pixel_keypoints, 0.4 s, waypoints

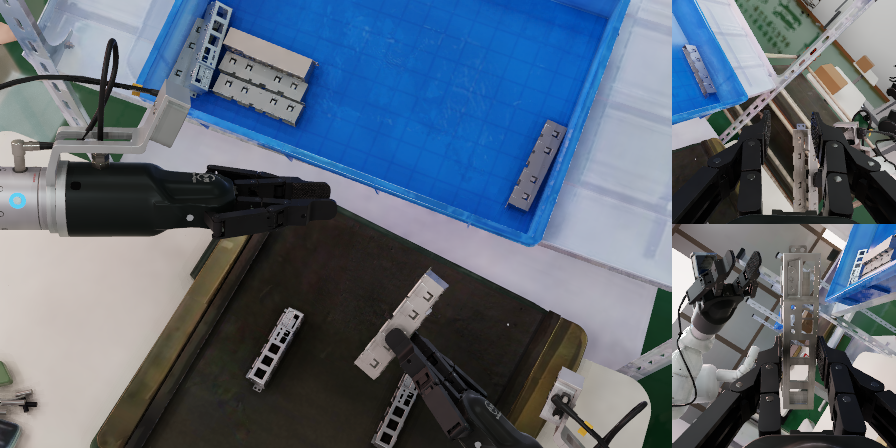R 68 118 865, -65 -74 17, 33 -8 94, 28. L -14 -23 810, 98 0 20, 18 46 -87, 33. Camera 1285, 0 -39 -92

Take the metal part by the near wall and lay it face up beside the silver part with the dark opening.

R656814538573693576586692563 L353435509478448539460410535
